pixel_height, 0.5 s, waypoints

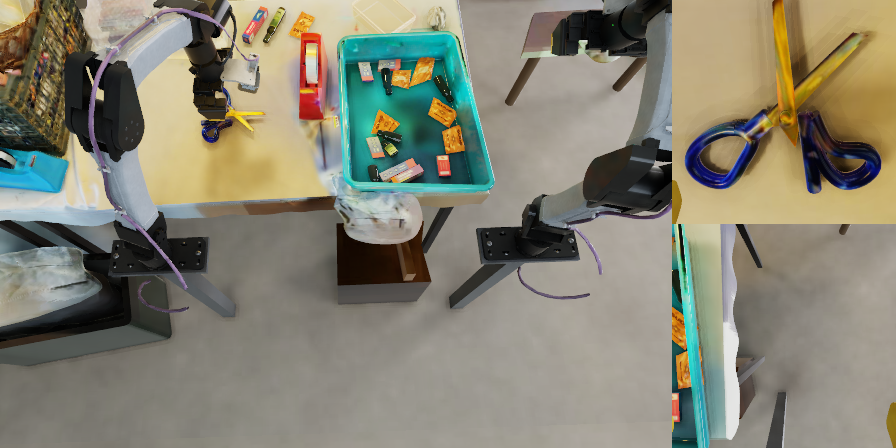R 445 687 592, -4 90 44, 100 3 1, 93. L -262 884 634, 5 100 2, -2 2 -100, 93. Camera 979, -1 94 35, 100 1 0

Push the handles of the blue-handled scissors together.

L230097081497516506500
